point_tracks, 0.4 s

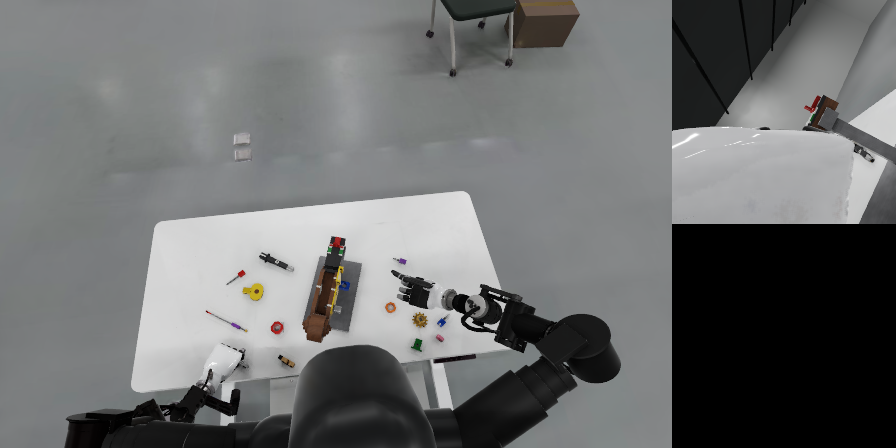R 162 135 1054, -79 -61 9, 9 3 100, 29, tips -58 132 184, -66 179 196, -55 135 143, -77 133 138, -98 136 136. L -294 422 1169, 12 37 92, 53 -81 26, 13, tips 23 138 190, 29 171 201, 30 137 150, 52 135 148, 72 138 148. Camera 1229, -2 -50 -87
0: (429.7, 300.1, 1.043)
1: (395.0, 273.7, 1.030)
2: (394.0, 271.9, 1.079)
3: (-0.058, 0.132, 0.184)
4: (-0.066, 0.179, 0.196)
5: (-0.055, 0.135, 0.143)
6: (-0.077, 0.133, 0.138)
7: (-0.098, 0.136, 0.136)
10: (224.7, 359.8, 1.059)
11: (243.2, 356.8, 1.173)
12: (236.7, 366.6, 1.165)
13: (0.023, 0.138, 0.190)
14: (0.029, 0.171, 0.201)
15: (0.030, 0.137, 0.150)
16: (0.052, 0.135, 0.148)
17: (0.072, 0.138, 0.148)

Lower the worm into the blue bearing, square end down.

0: (428.1, 299.8, 1.040)
1: (393.2, 273.8, 1.023)
2: (392.1, 271.7, 1.077)
3: (-0.057, 0.133, 0.184)
10: (223.9, 358.0, 1.048)
11: (241.4, 357.2, 1.160)
12: (237.5, 363.1, 1.155)
